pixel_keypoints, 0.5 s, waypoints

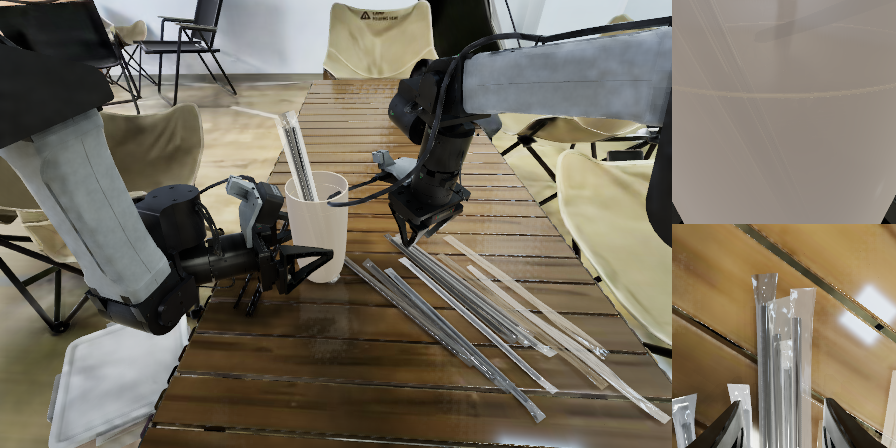R 128 17 556, -5 70 71, 84 -35 41, 40. L -33 22 507, 92 -18 36, 40 52 -76, 77. Camera 387, -2 -81 -59

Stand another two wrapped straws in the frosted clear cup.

R596457542569552533593535525 L392549500489550504467497497
